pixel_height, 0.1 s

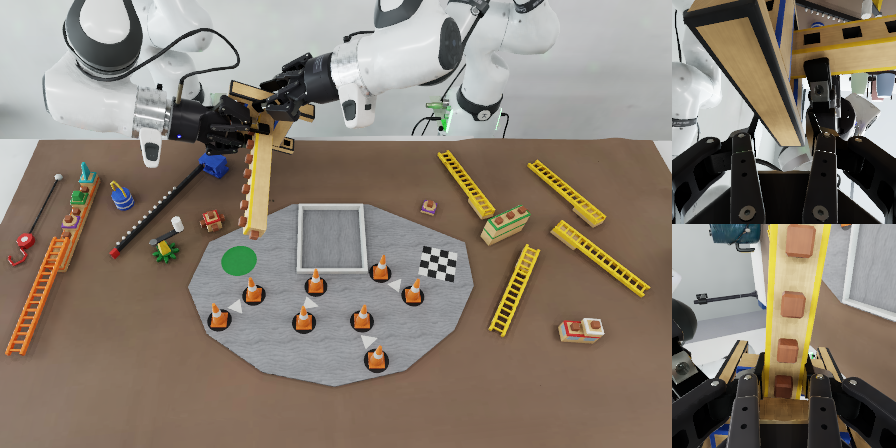R -121 629 662, 92 37 16, -38 92 4, 33. L -112 558 685, -83 50 25, -23 12 -97, 44. Camera 890, 3 81 59, 100 -3 0

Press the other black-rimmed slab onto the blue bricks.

R260136257500499501467 L263097333500500500501
